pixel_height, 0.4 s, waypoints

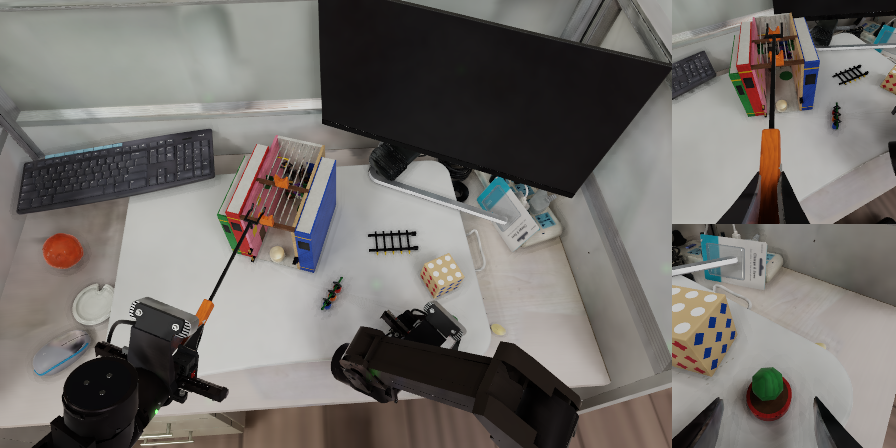R 195 811 240, 69 42 59, 64 0 -76, 59. L -191 604 179, 28 52 81, 94 2 -34, 14. Camera 851, 0 87 49, 100 0 0

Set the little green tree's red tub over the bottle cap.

R447327010499500500501 L193330247500500500486
